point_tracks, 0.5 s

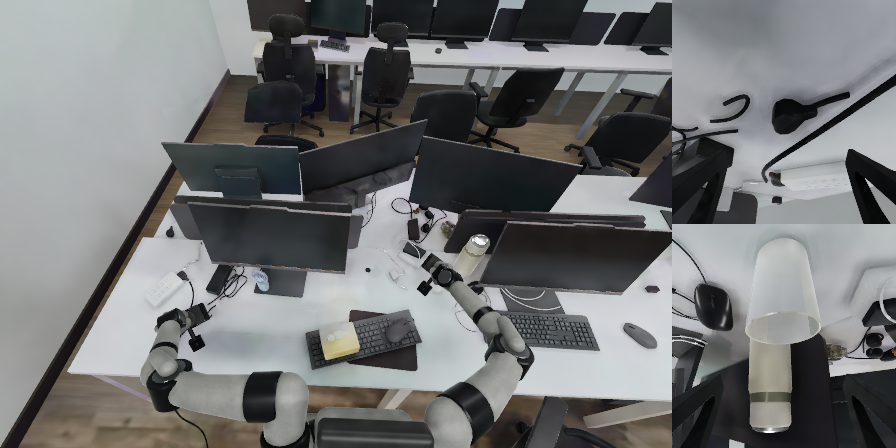R 422 188 1189, 43 19 88, -67 -58 46, 89. L -539 357 1119, -25 29 92, -84 41 -36, 85. Camera 1176, 3 -64 -77
0: (438.5, 269.9, 1.083)
1: (454.3, 280.8, 1.164)
2: (431.3, 262.8, 1.214)
10: (184.7, 319.9, 1.008)
11: (177.0, 327.4, 1.100)
12: (205.4, 312.7, 1.138)

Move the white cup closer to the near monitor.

0: (437.2, 271.0, 1.108)
1: (453.1, 282.7, 1.186)
2: (431.2, 264.2, 1.239)
10: (184.7, 319.9, 1.008)
11: (176.8, 327.5, 1.100)
12: (205.6, 312.6, 1.138)
